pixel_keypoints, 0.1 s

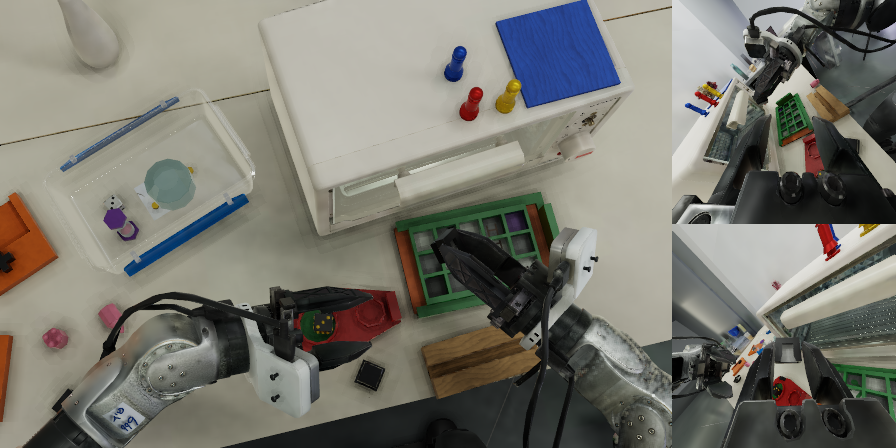R 110 23 686, -75 -63 21, 55 -41 73, 25. L 21 90 670, 94 -13 32, 0 93 38, 42. Camera 819, 0 -26 -97

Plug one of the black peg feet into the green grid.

R723662508620534551633522520 L402686496520713520529614528
